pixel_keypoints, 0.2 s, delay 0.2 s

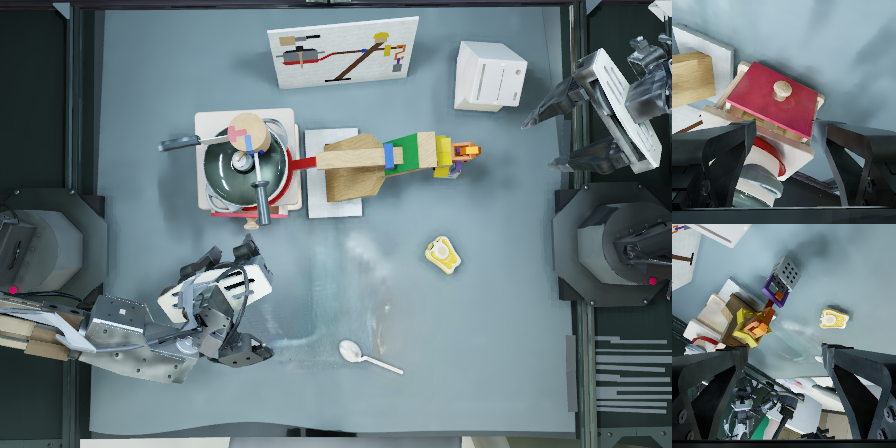R 268 -104 642, -59 21 78, 64 71 30, 60. L -148 35 718, 8 -46 88, -91 33 25, 48. Camera 848, 1 -5 -100

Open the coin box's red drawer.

R785353463668386467712434484 L392610557389532532429526548
